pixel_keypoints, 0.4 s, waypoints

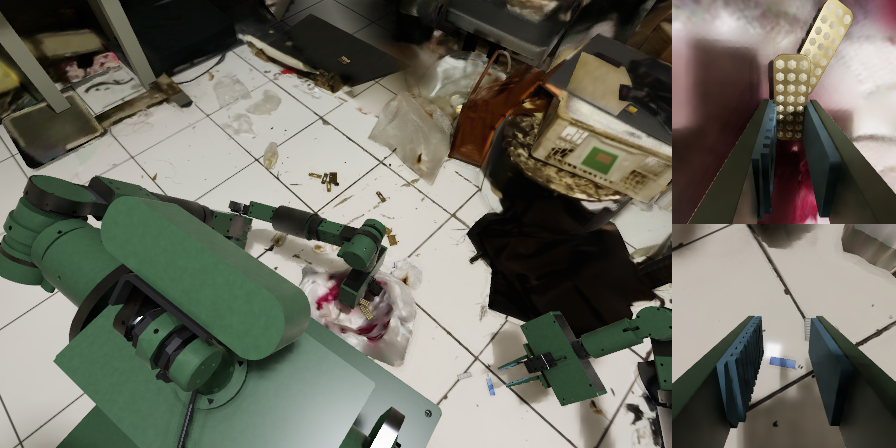R 365 317 787, -56 55 62, -25 -82 51, 28. L 57 191 984, -7 63 77, -52 64 -57, 16. Camera 974, 0 -53 -85

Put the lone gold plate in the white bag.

R725697500679745498666706502 L528569489517617484527595495
